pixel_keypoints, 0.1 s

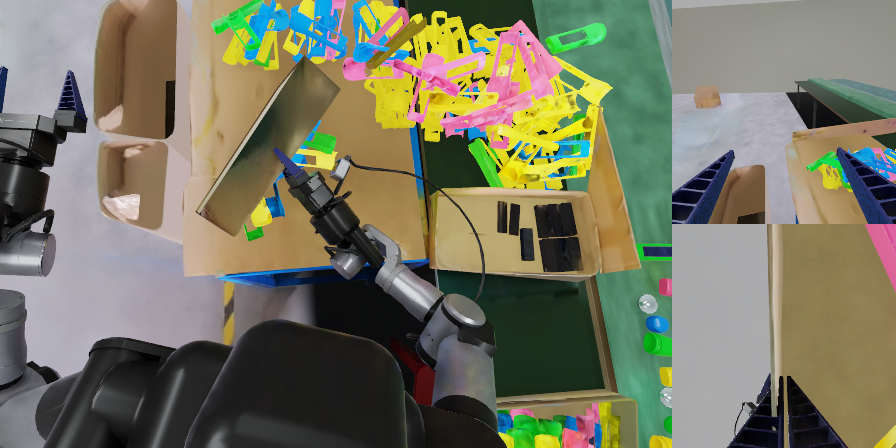R -124 -152 767, -56 -79 -25, -36 -4 93, 6. L -471 -235 590, 6 -99 13, 100 6 0, 103. Camera 1015, 0 -20 -98

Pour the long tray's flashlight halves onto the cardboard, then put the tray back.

R475463501443391498440393490 L189387500241280500163274500
